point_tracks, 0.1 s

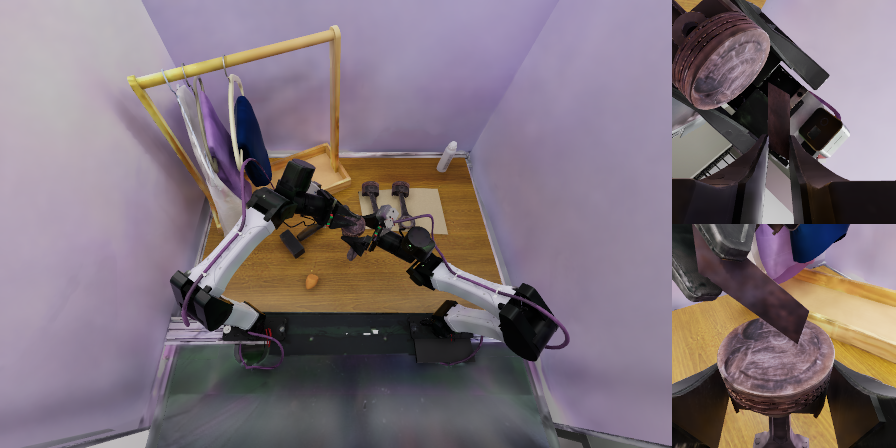R 46 11 824, -87 -46 16, 48 -76 44, 71. L 44 -14 742, 82 14 55, 37 -86 -34, 16. Camera 976, 0 -49 -87
0: (387.8, 247.0, 0.804)
1: (344.2, 239.6, 0.804)
2: (358.2, 216.4, 0.844)
10: (313.6, 211.0, 0.676)
11: (355.3, 212.7, 0.736)
12: (349.9, 224.5, 0.748)

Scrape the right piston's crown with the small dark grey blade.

0: (387.8, 247.0, 0.804)
1: (347.4, 234.3, 0.813)
2: (355.2, 221.4, 0.835)
10: (314.8, 208.1, 0.670)
11: (355.7, 212.0, 0.732)
12: (352.7, 218.5, 0.739)
